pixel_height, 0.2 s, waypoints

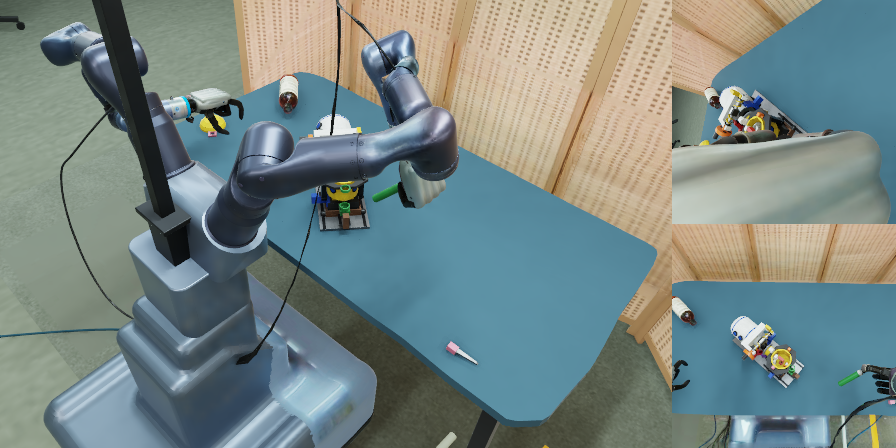R 170 701 869, 4 59 81, 55 66 -51, 14, tips -9 95 113, -27 108 145, -30 77 98, -43 78 81, -58 81 72. L -282 868 1321, 58 81 -5, 56 -35 75, 55, tips -2 84 128, 14 127 150, 17 78 90, 32 83 76, 51 85 69. Camera 994, 1 69 72, 100 -1 0

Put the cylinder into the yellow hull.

R401170304501495497486t500500500i500500500r500500500 L234125126500500500505t500501499i500500500
